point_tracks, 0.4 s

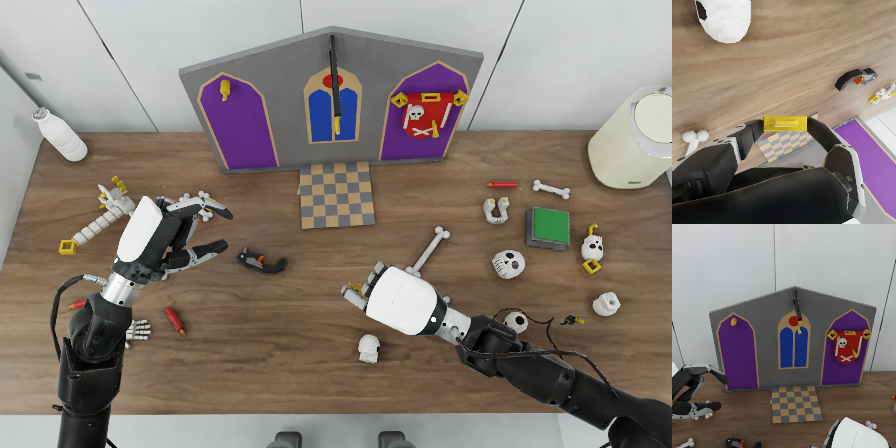R 46 119 787, -34 -19 92, -90 -22 -38, 39, tips -10 126 179, -7 185 173, -12 129 110, -34 125 105, -51 127 109. L -170 9 687, 93 8 37, 23 -89 -39, 36, tips 54 127 171, 50 184 164, 41 131 105, 62 128 97, 78 128 96. Camera 849, 0 -41 -91
0: (393.6, 318.5, 0.676)
1: (376.8, 294.8, 0.798)
2: (347.0, 289.4, 0.775)
3: (-0.010, 0.126, 0.179)
4: (-0.007, 0.185, 0.173)
5: (-0.012, 0.129, 0.110)
6: (-0.034, 0.125, 0.105)
7: (-0.051, 0.127, 0.109)
10: (138.5, 223.3, 0.643)
11: (226.8, 213.5, 0.676)
12: (221.7, 246.0, 0.698)
13: (0.054, 0.127, 0.171)
14: (0.050, 0.184, 0.164)
15: (0.041, 0.131, 0.105)
16: (0.062, 0.128, 0.097)
17: (0.078, 0.128, 0.096)

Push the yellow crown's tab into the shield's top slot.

0: (401.4, 311.6, 0.663)
1: (366.9, 295.7, 0.776)
2: (357.4, 292.3, 0.767)
3: (-0.010, 0.125, 0.179)
10: (184.1, 224.2, 0.697)
11: (264.1, 227.0, 0.730)
12: (254.6, 256.0, 0.745)
14: (0.050, 0.185, 0.164)
